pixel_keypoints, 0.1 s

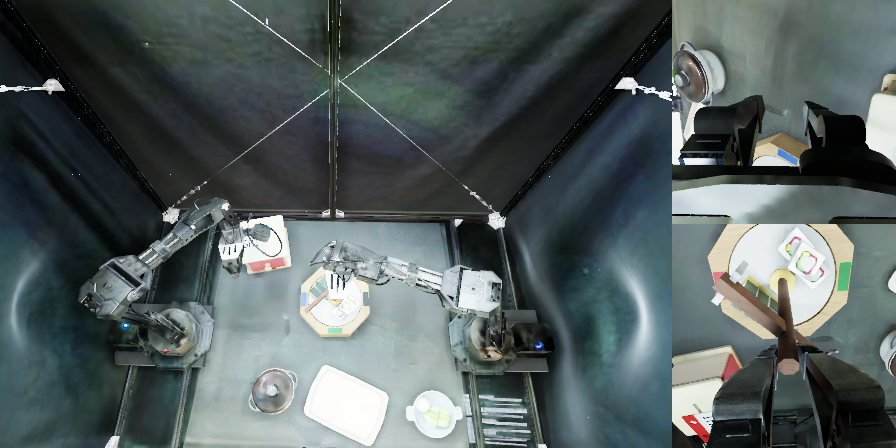R -1 157 1048, -1 44 90, -4 90 -44, 15. L -289 130 1104, 9 84 53, -17 -51 84, 31. Camera 1247, 1 -44 -90

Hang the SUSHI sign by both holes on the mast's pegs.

R501564496500580493499591500 L378515515391564499391574504
